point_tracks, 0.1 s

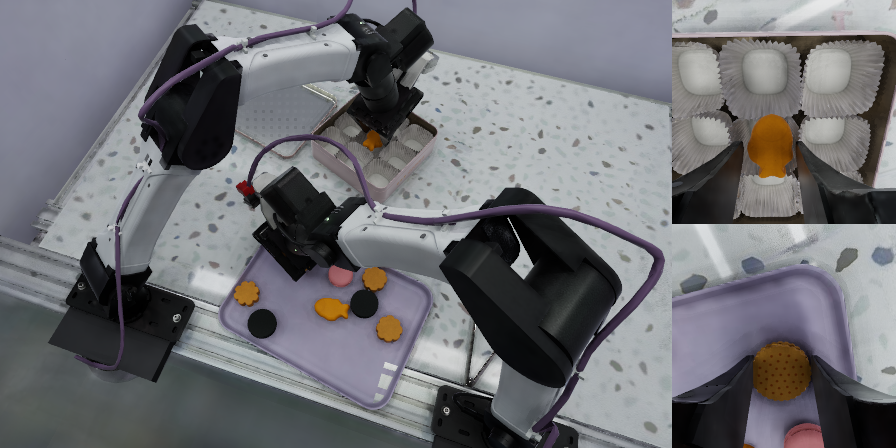R -67 48 756, -41 4 91, 67 -66 33, 44. L 79 -172 827, 27 13 95, 75 60 -29, 44. Camera 718, 0 -45 -89
0: (323.7, 253.8, 0.647)
1: (283.4, 265.3, 0.746)
2: (309.6, 239.7, 0.767)
10: (364.9, 107.3, 0.713)
11: (391.7, 141.1, 0.818)
12: (365.3, 122.8, 0.836)

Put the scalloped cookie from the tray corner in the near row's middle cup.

0: (327.5, 253.4, 0.641)
1: (296.5, 257.1, 0.748)
2: (304.7, 249.0, 0.754)
10: (365.1, 95.8, 0.690)
11: (394.5, 133.5, 0.794)
12: (362.9, 112.2, 0.815)
